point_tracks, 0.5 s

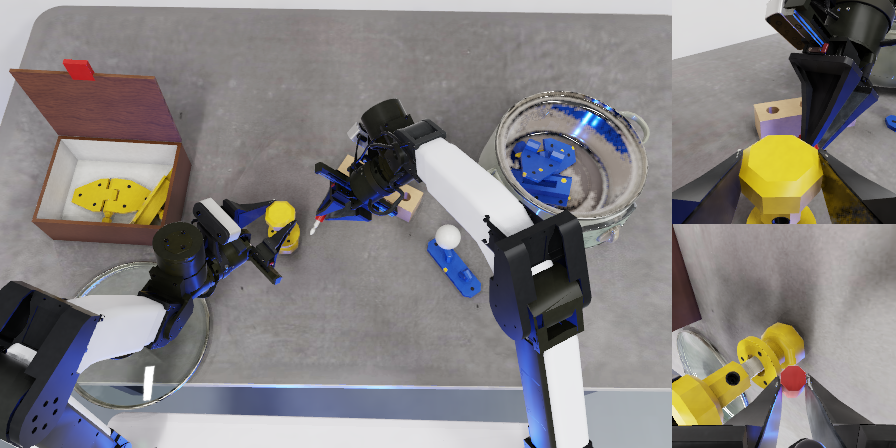R -18 -17 893, -67 42 62, 74 39 54, 14. L -86 -12 850, 70 -51 51, 69 66 -29, 44. Camera 882, 1 -41 -91
0: (378.4, 178.7, 0.819)
1: (317.1, 209.3, 0.884)
2: (332.9, 217.7, 0.902)
10: (216.7, 257.8, 0.790)
11: (293.7, 229.7, 0.841)
12: (266.3, 202.4, 0.860)

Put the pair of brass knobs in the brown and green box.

0: (385.7, 167.7, 0.844)
1: (318.6, 192.6, 0.894)
2: (325.6, 201.2, 0.904)
10: (216.7, 257.7, 0.790)
11: (284.2, 220.0, 0.848)
12: (275.6, 211.5, 0.853)
